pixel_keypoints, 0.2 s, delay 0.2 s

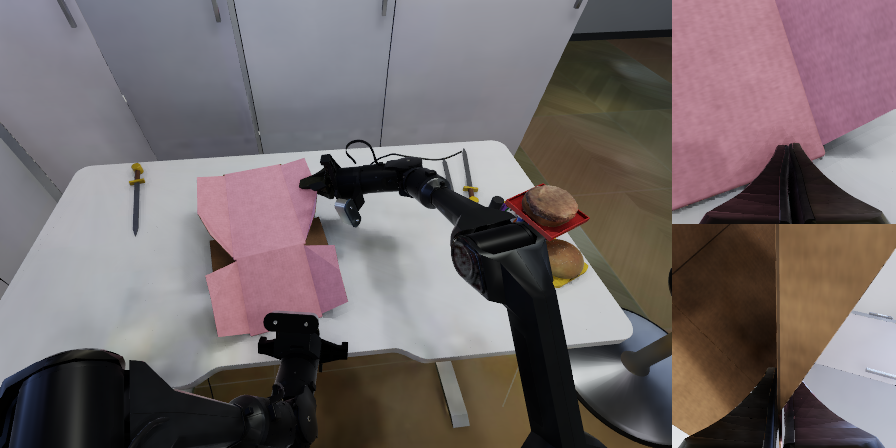R -64 -83 741, -94 4 35, -31 -54 -78, 3. L -49 177 628, 6 -32 94, 100 5 -5, 0. Camera 607, 0 -65 -76

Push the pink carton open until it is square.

R526435478472445477469437483 L463716500
